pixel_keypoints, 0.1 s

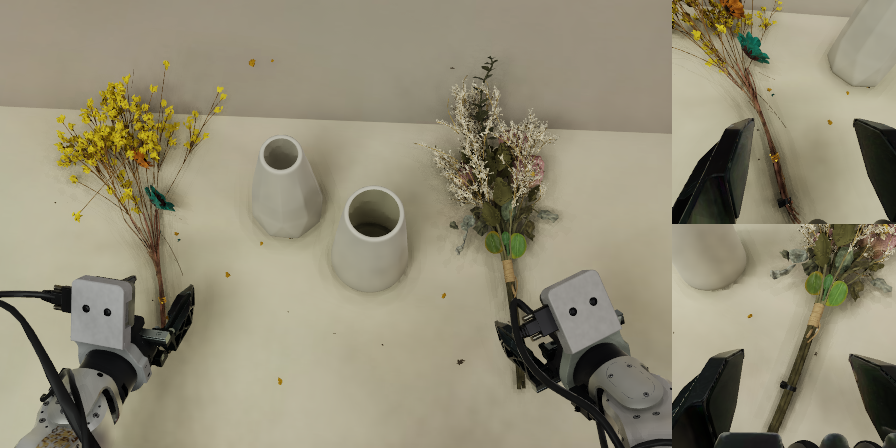R 186 85 863, -34 -36 87, 90 -40 19, 61. L -171 62 879, 26 -62 74, 96 12 -24, 56. Camera 918, 0 -35 -94

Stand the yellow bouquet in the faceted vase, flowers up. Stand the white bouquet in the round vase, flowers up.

R768701513665639518732601516 L291723508351594527280600512
